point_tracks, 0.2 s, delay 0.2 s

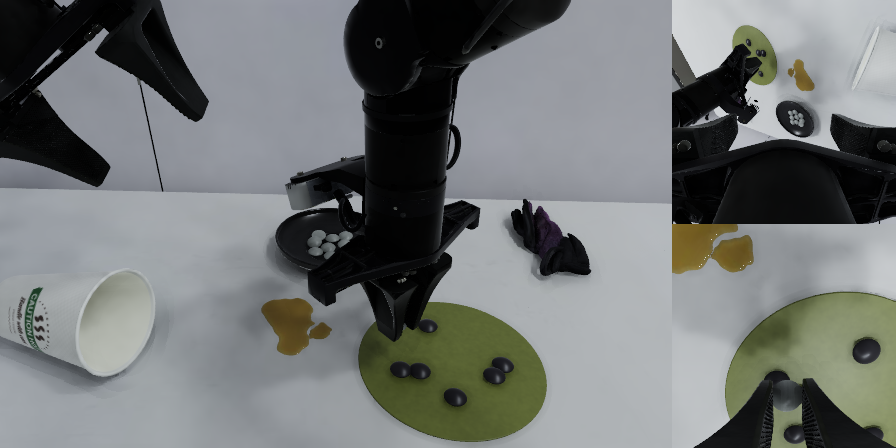R 51 79 432, 2 86 50, 78 -33 54, 15. L -137 -62 360, 58 57 58, -81 36 46, 100. Camera 337, 1 -86 -52
0: (403.9, 189.5, 0.372)
1: (381.6, 327.6, 0.423)
2: (411.1, 309.9, 0.442)
10: (-33.1, -8.2, 0.290)
11: (87.8, 170.2, 0.388)
12: (198.0, 94.2, 0.332)

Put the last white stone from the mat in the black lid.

0: (396.9, 149.4, 0.383)
1: (374.2, 278.8, 0.445)
2: (390.7, 269.9, 0.456)
10: (-33.2, -8.2, 0.290)
11: (87.9, 170.1, 0.388)
12: (198.0, 94.0, 0.332)
